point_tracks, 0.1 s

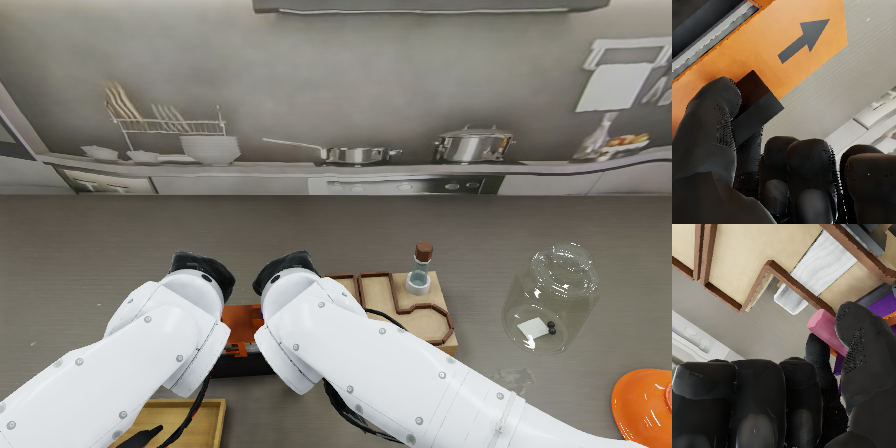R -75 130 717, -12 73 67, 8 68 -73, 11, tips -14 -136 173, -16 -165 171, -13 -137 112, 2 -131 102, 13 -132 90. L -181 136 712, -1 73 69, -13 -68 72, 12, tips 7 135 181, 3 165 177, 2 139 117, 13 138 107, 27 128 86. Camera 682, 1 -73 -68
0: (289.2, 256.7, 0.637)
1: (284.2, 305.1, 0.729)
2: (284.4, 322.6, 0.706)
3: (-0.014, -0.136, 0.173)
4: (-0.016, -0.165, 0.171)
5: (-0.013, -0.137, 0.112)
6: (0.002, -0.131, 0.102)
7: (0.013, -0.132, 0.090)
10: (194.3, 262.3, 0.629)
11: (210.9, 309.4, 0.723)
12: (209.7, 327.7, 0.700)
13: (0.007, 0.135, 0.181)
14: (0.003, 0.165, 0.177)
15: (0.002, 0.139, 0.117)
16: (0.013, 0.138, 0.107)
17: (0.027, 0.128, 0.086)

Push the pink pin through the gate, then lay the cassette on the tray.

0: (289.3, 256.7, 0.637)
1: (284.2, 302.2, 0.732)
2: (284.4, 325.7, 0.702)
3: (-0.016, -0.136, 0.174)
4: (-0.018, -0.170, 0.174)
10: (194.3, 262.3, 0.629)
11: (210.6, 312.7, 0.719)
12: (209.9, 324.2, 0.704)
